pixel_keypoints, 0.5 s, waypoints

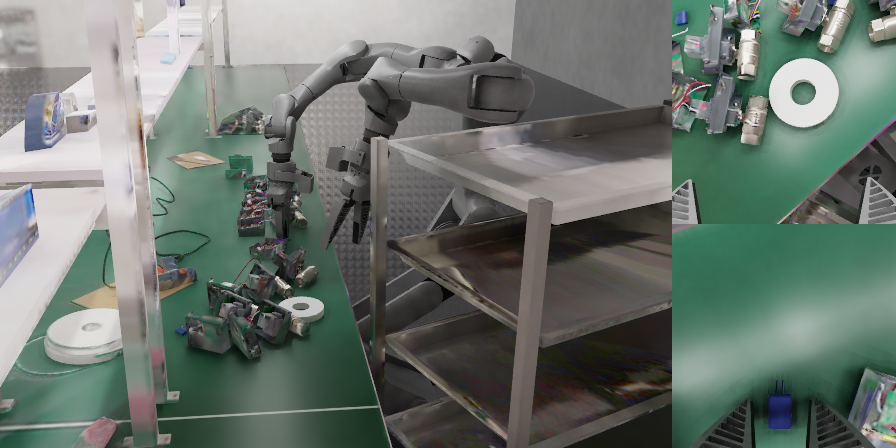R -162 37 2230, -1 94 35, -20 34 -92, 41. L 11 41 1652, -29 91 28, 57 -7 82, 119. Camera 815, 0 -94 -34

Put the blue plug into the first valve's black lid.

R447462500448516493446520507
